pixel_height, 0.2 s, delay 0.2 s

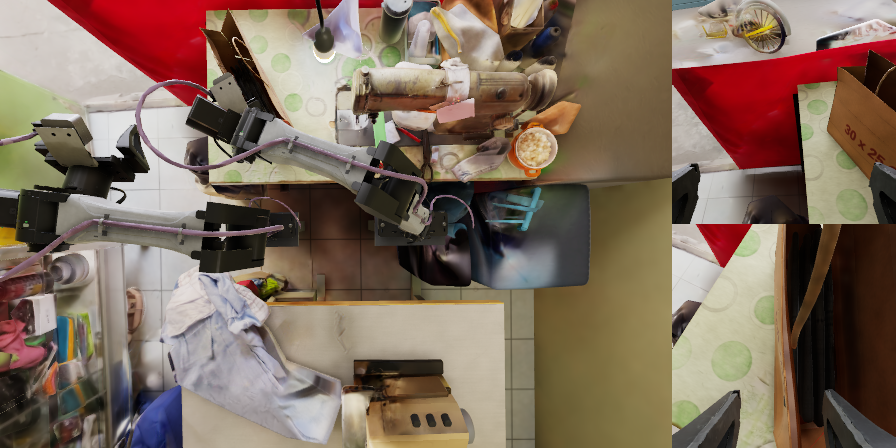R -219 657 254, -27 79 55, 88 -2 47, 42. L -419 499 165, -5 39 92, 99 12 0, 88. Camera 881, 0 100 -1, 100 0 0

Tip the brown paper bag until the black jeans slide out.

R244113215500500502458 L106131382500500500501
